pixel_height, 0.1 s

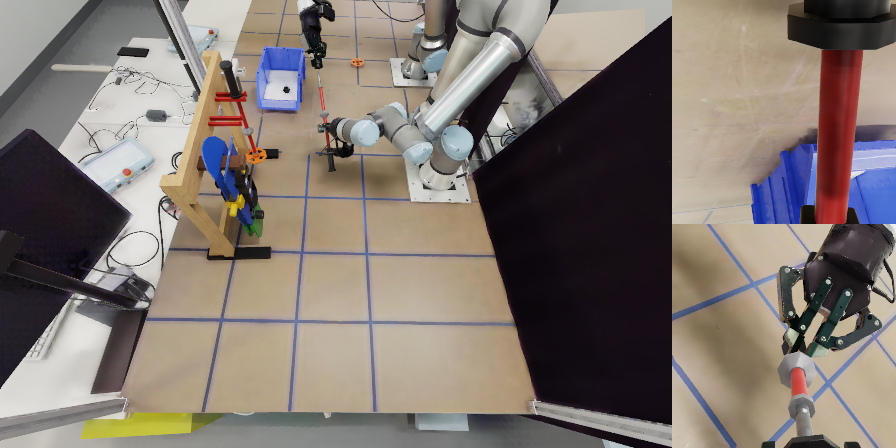R -53 609 1011, 17 59 -79, -60 -58 -56, 33. L -15 742 828, -40 56 72, -91 -21 -35, 13. Camera 914, 3 88 47, 100 -3 0

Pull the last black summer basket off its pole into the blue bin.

R317063308500500501467 L326126172500500500487
